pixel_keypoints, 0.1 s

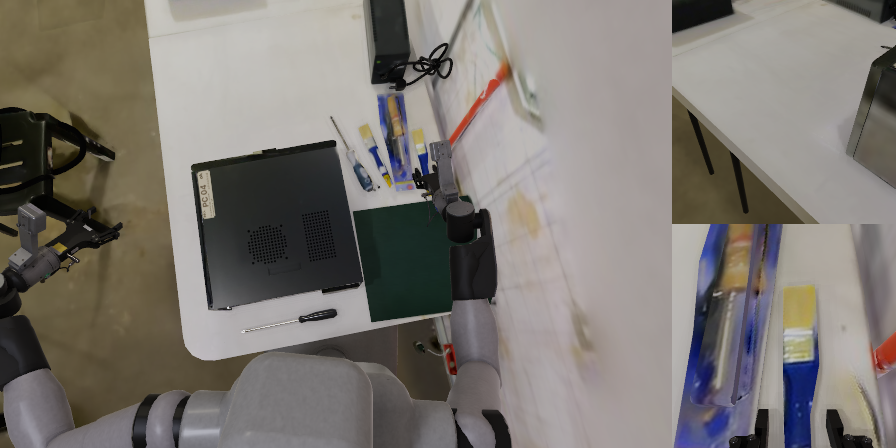R 242 -142 1188, -12 -52 85, 98 -17 3, 40. L -538 -10 1030, 43 -55 71, 85 50 -13, 70. Camera 1154, 0 -20 -98

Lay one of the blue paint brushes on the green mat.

R603453505580425505599419504
